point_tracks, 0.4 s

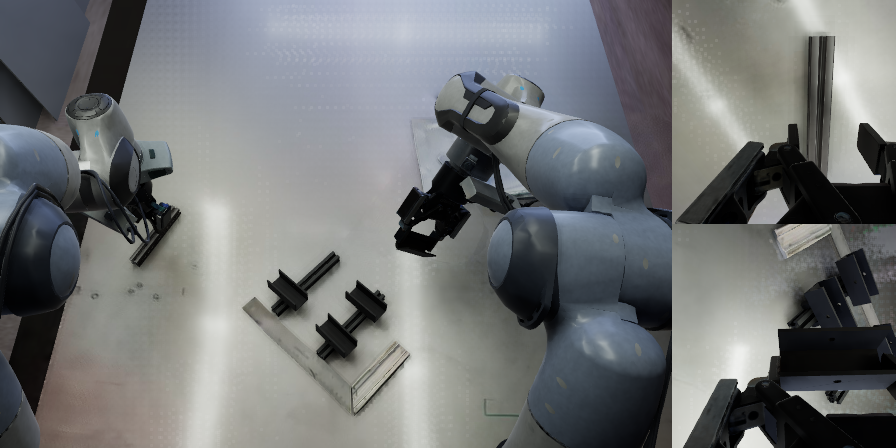R 144 37 1134, -51 79 33, -75 -23 -62, 76. L -377 -3 1223, 0 52 85, -89 -39 24, 50. Camera 1105, 0 -52 -85
0: (449.8, 191.6, 1.094)
1: (429.9, 248.8, 1.164)
2: (395.2, 238.2, 1.104)
10: (131.7, 188.4, 1.120)
11: (135.0, 215.8, 1.231)
12: (163.1, 229.4, 1.214)

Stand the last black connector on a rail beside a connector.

0: (387.3, 182.0, 1.113)
1: (369.4, 244.9, 1.139)
2: (343.1, 230.0, 1.143)
10: (131.8, 188.3, 1.121)
11: (135.0, 215.7, 1.231)
12: (163.1, 229.3, 1.214)
